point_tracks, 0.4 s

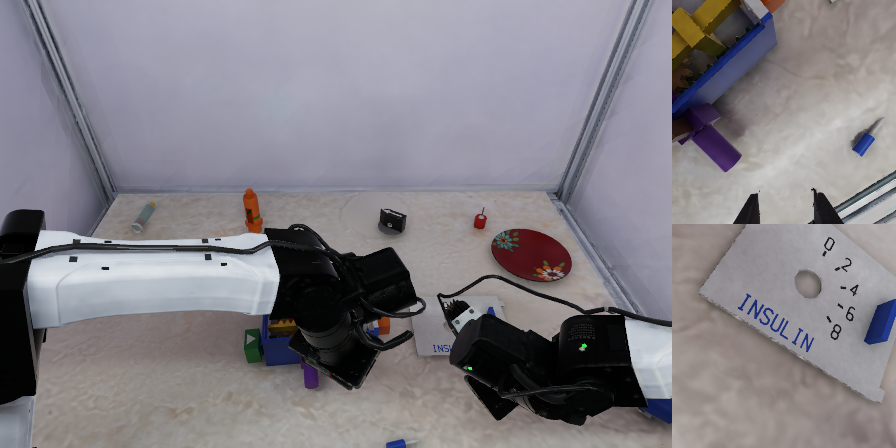R 222 206 642, -1 17 98, 80 -58 11, 24. L 12 196 606, 16 58 80, 83 35 -43, 28. Camera 665, 0 -77 -64
0: (523.5, 379.9, 0.523)
1: (476.3, 374.7, 0.639)
2: (499.4, 356.0, 0.644)
10: (330.0, 332.8, 0.510)
11: (359.7, 375.2, 0.596)
12: (330.6, 358.2, 0.616)

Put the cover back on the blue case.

0: (532.7, 330.8, 0.568)
1: (489.1, 349.0, 0.676)
2: (514.5, 338.7, 0.681)
10: (347.5, 366.6, 0.507)
11: (380.2, 415.9, 0.579)
12: (358.8, 387.4, 0.611)
